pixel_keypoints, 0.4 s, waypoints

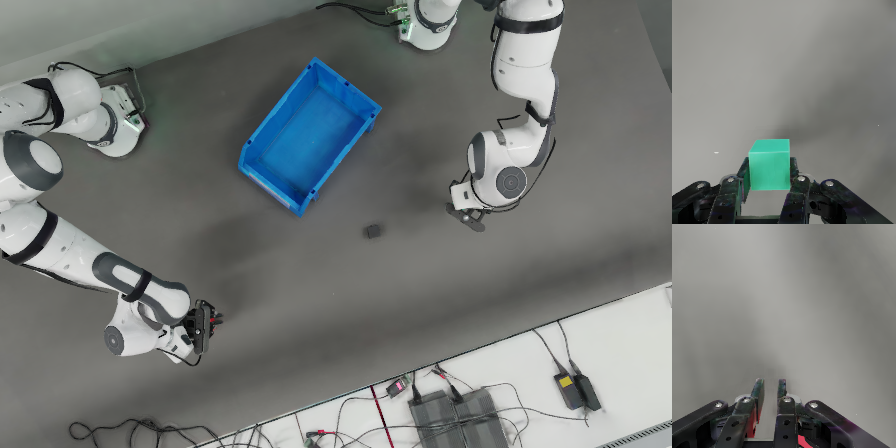R -354 284 1326, 44 5 90, -2 100 -4, 14. L 381 -72 1330, -2 6 100, -84 -54 2, 35. Camera 1403, 0 -5 -100

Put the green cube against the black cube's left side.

R328663479361631482359675480 L616468495603471496608479496
